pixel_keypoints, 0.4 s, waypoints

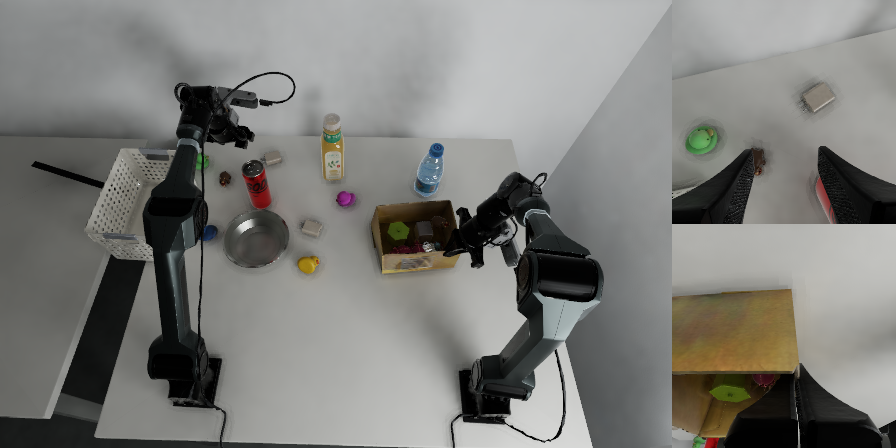R 263 63 952, -42 52 74, 7 84 -54, 3. L -263 -210 1056, 8 15 99, 97 20 -10, 56. Camera 939, -1 -52 -85

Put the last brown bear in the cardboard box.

R648501500612537497613546500 L373366533399397534367393522
